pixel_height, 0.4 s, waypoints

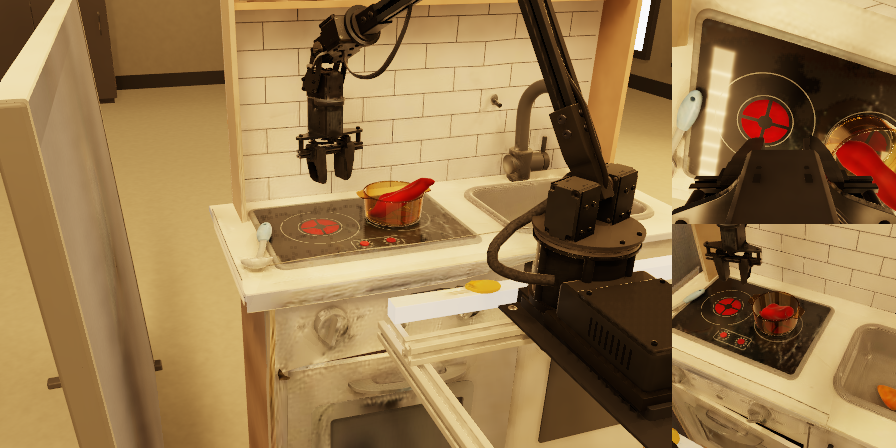R -6 297 859, 0 100 -5, 83 3 55, 28. Camera 442, 0 40 92, 100 -1 0

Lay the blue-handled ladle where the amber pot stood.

R266196127504564497501
